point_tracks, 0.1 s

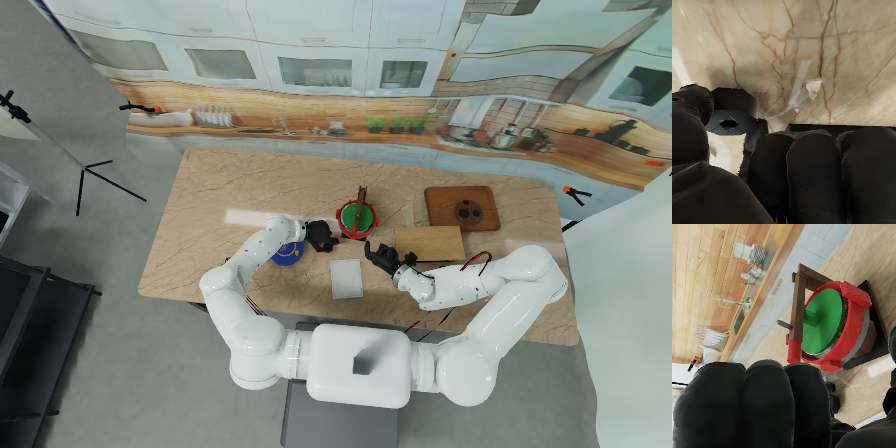R 158 64 1214, 18 -65 74, 98 19 -7, 65, tips -49 -98 188, -31 -187 208, -24 -119 108, -11 -113 98, 0 -120 88. L -36 85 1393, 15 61 78, 82 -51 25, 34, tips -46 129 202, -36 168 196, -32 128 106, -16 126 95, -5 130 83. Camera 1332, 1 -40 -92
0: (378.7, 268.3, 1.125)
1: (369.7, 240.1, 1.217)
2: (394.0, 244.9, 1.211)
3: (-0.049, -0.098, 0.188)
4: (-0.031, -0.187, 0.208)
5: (-0.024, -0.119, 0.108)
6: (-0.011, -0.113, 0.098)
7: (0.000, -0.120, 0.088)
10: (321.6, 227.2, 1.300)
11: (332.6, 241.9, 1.400)
12: (321.3, 249.2, 1.386)
13: (-0.046, 0.129, 0.202)
14: (-0.036, 0.168, 0.196)
15: (-0.032, 0.128, 0.106)
16: (-0.016, 0.126, 0.095)
17: (-0.005, 0.130, 0.083)

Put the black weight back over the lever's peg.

0: (382.2, 268.0, 1.121)
1: (372.2, 239.9, 1.213)
2: (397.4, 244.8, 1.207)
3: (-0.049, -0.099, 0.188)
10: (321.7, 225.9, 1.293)
11: (332.0, 241.4, 1.391)
12: (323.0, 247.2, 1.381)
13: (-0.047, 0.129, 0.201)
14: (-0.037, 0.168, 0.196)
